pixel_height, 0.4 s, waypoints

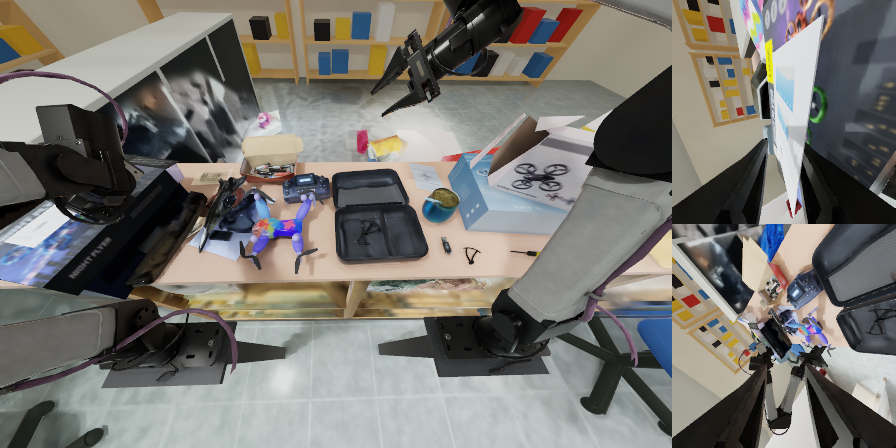R 94 167 411, -76 65 6, 52 66 -55, 39. L -508 286 247, -88 45 17, 44 90 -9, 29. Camera 458, 1 82 57, 100 -1 0

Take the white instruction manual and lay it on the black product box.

R383101292500500500501 L093201183499501500501
